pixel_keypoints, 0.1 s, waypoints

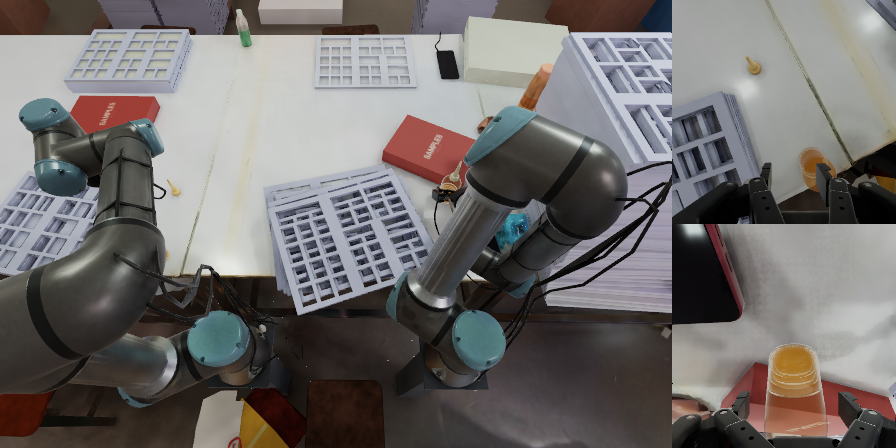R 375 -111 1141, 2 -33 94, -100 0 2, 87. L -563 -58 942, 1 50 86, 86 44 -26, 48. Camera 984, -1 -51 -86

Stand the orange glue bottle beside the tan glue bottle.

R625462510628447509599447509 L266427500302477498282459501
